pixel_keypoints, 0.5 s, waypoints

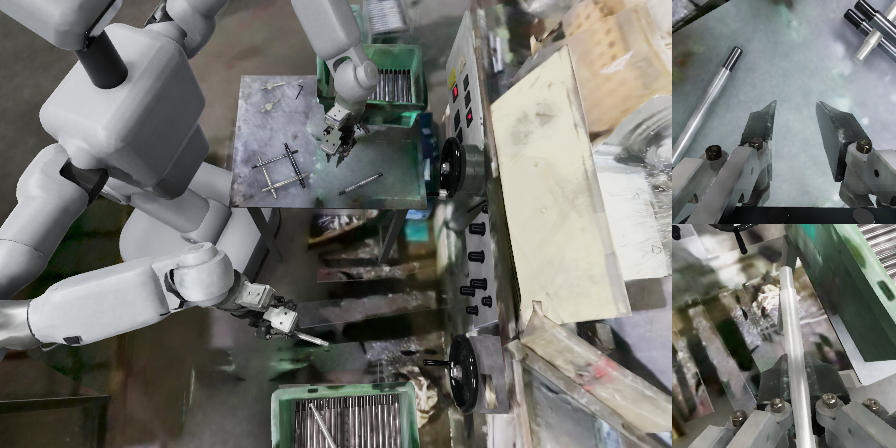R -83 243 878, 47 53 70, -30 85 -44, 12. L -8 -180 1164, -18 53 83, -85 -50 13, 27. Camera 1113, 0 -35 -94

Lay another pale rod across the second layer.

R420569564451579570453590577 L526381489512408500522429491
